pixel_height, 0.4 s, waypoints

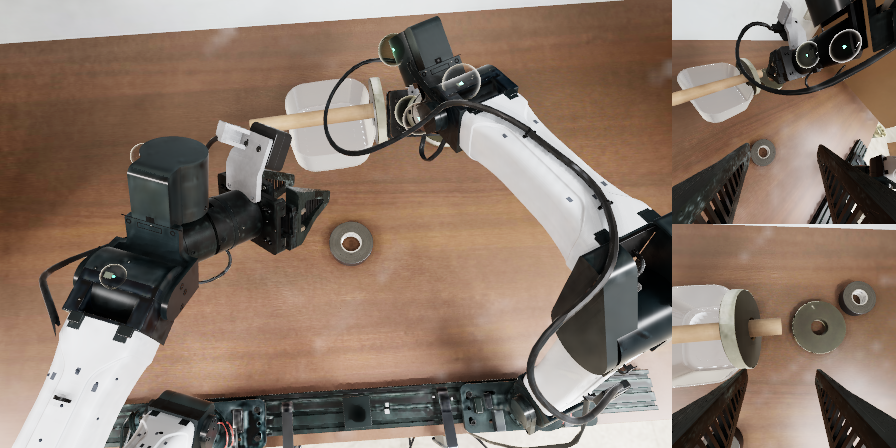R 120 640 395, 1 87 50, 100 -3 3, 61. L -45 525 218, 67 53 52, 74 -42 -53, 60. Camera 791, -1 95 31, 100 1 0

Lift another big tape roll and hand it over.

R451101127476508503505 L295211273495477492501
